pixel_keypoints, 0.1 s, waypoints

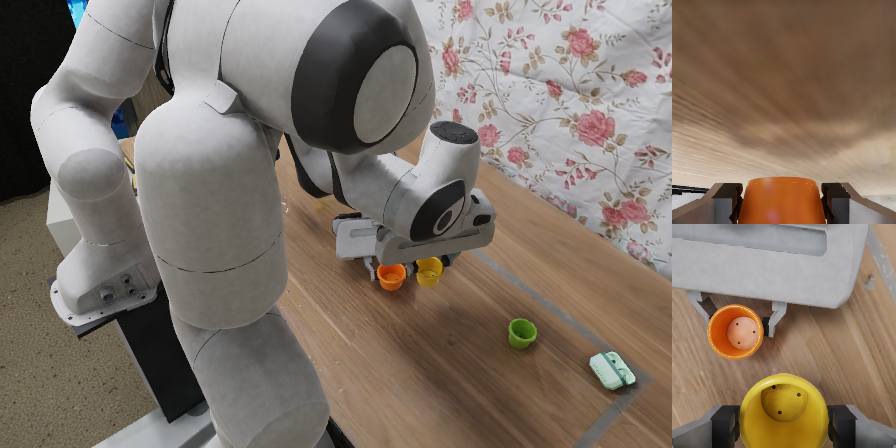R 166 70 941, 1 70 71, 97 -18 17, 50. L 106 97 1039, 10 98 -18, 99 -9 7, 46. Camera 837, 0 -71 -70

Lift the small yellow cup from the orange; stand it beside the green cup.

R632495511605574504635557513 L551479502581559510553570501
